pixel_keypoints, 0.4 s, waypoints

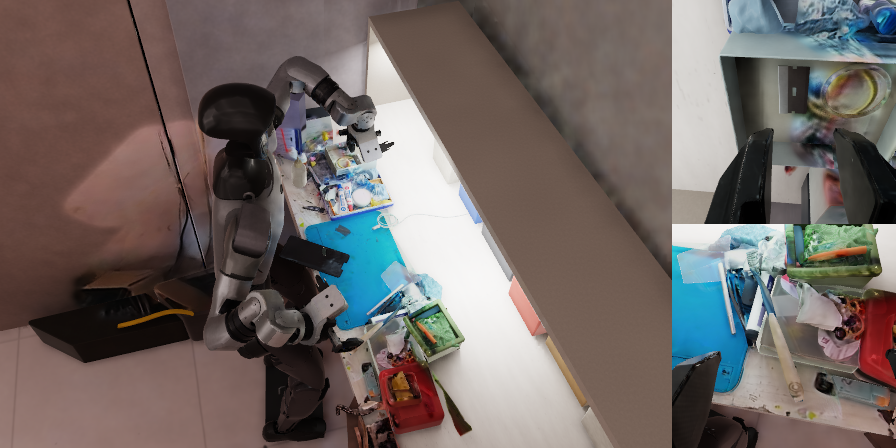R 23 191 1179, 72 7 69, 46 70 -55, 81. L 56 -191 1558, -5 42 91, -94 28 -18, 28. Camera 1196, 0 -62 -78

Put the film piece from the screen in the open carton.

R465653500500619500525681500 L500402450492462439509459436
